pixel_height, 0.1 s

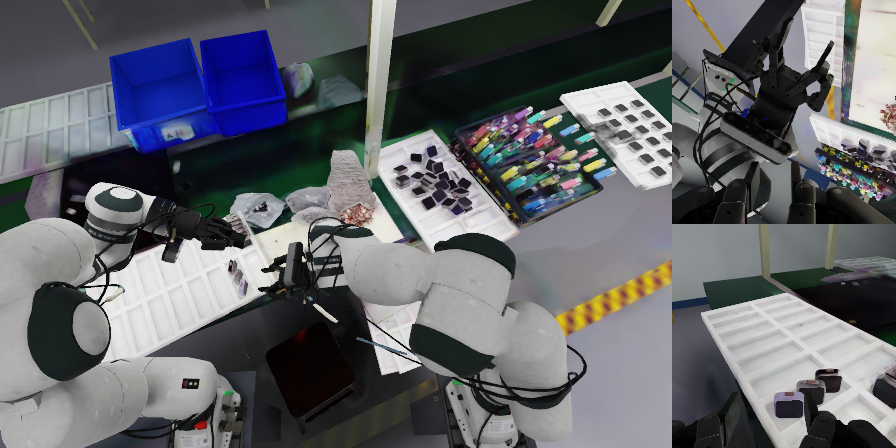R -239 996 405, -92 39 5, 6 0 100, 57. L -272 827 448, 89 44 -12, -11 46 88, 30. Camera 1147, -2 86 51, 100 2 0

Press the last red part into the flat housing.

done
